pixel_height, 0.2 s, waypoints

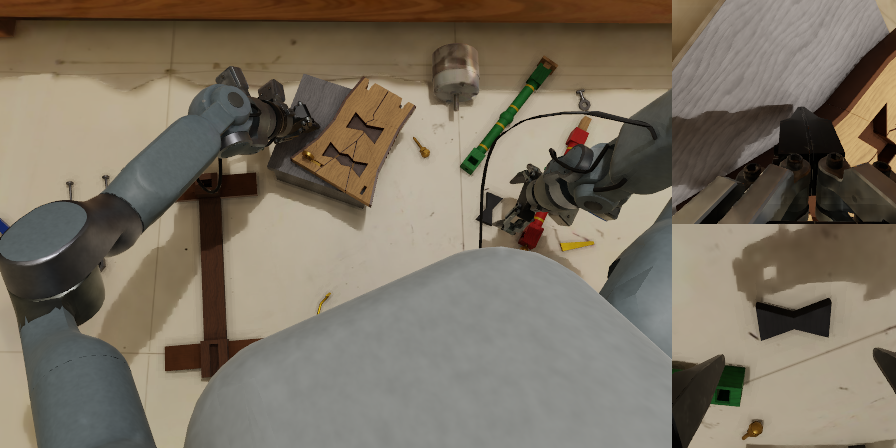R 331 1133 291, -24 96 11, -42 0 -91, 94. L -37 1088 436, 48 83 28, 77 -55 33, 0. Camera 1203, 0 98 22, 100 0 0

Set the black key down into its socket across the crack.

R504203070500501500501 L317126115
